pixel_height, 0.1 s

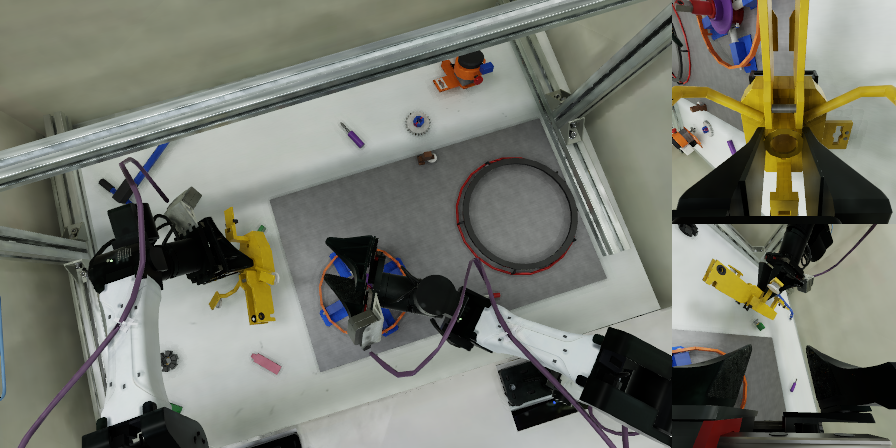R -7 786 81, -98 10 19, 4 -79 61, 86. L -175 836 89, 60 74 31, -72 66 -22, 30. Camera 956, 0 98 19, 100 0 0

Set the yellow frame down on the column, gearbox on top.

R319266194500482513501 L253259163496485472470
